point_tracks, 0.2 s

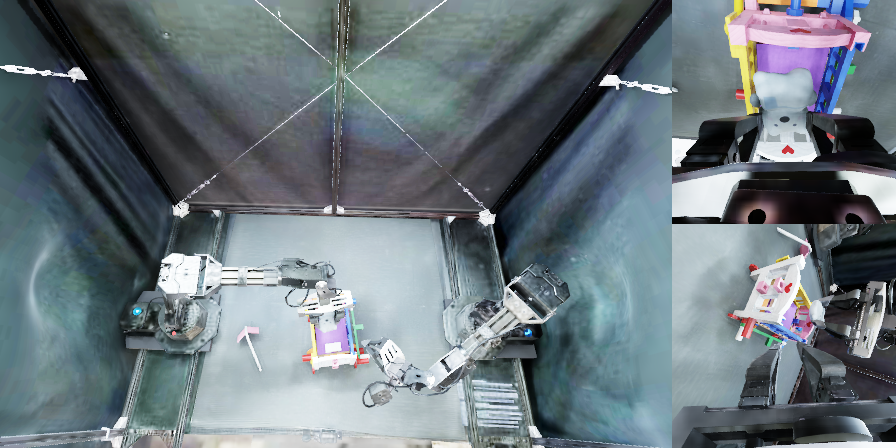R 88 344 1001, -66 -9 75, -41 -79 -45, 22. L -26 288 1034, 5 69 72, 98 -16 8, 40. Camera 1215, 2 -47 -88
0: (401.5, 363.2, 0.912)
1: (370.2, 351.7, 1.011)
2: (364.6, 342.2, 0.992)
10: (323.8, 301.2, 0.947)
11: (337.2, 321.5, 1.036)
12: (316.8, 325.3, 1.031)

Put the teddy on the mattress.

0: (401.5, 363.2, 0.912)
1: (370.2, 351.8, 1.011)
2: (364.6, 342.1, 0.992)
10: (330.0, 309.9, 0.961)
11: (336.0, 330.8, 1.048)
12: (329.3, 331.7, 1.047)
